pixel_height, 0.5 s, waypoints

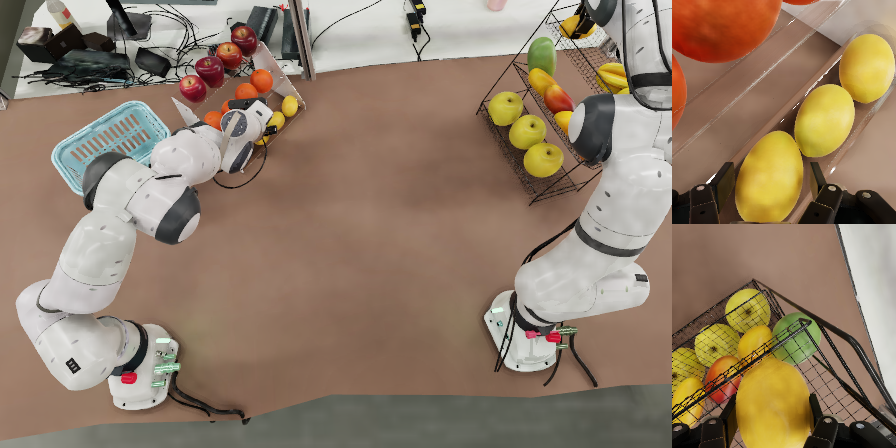R 643 762 913, 11 98 14, 28 -16 95, 58. L -286 1118 835, -1 84 54, 100 -3 7, 70. Camera 1158, -2 92 40, 100 2 0

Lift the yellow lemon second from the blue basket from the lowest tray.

R577027394499501500514 L260134043499499500459
